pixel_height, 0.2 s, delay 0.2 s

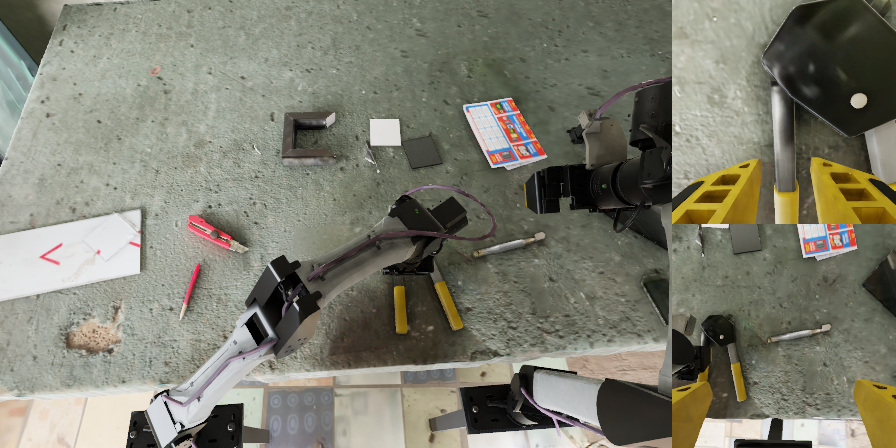R 345 533 339, -5 89 46, 100 1 8, 94. L 119 801 331, -1 99 17, 100 1 0, 34. Camera 847, -2 88 48, 100 2 0

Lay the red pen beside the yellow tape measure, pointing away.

R568193314500500500501 L356258089494504501501
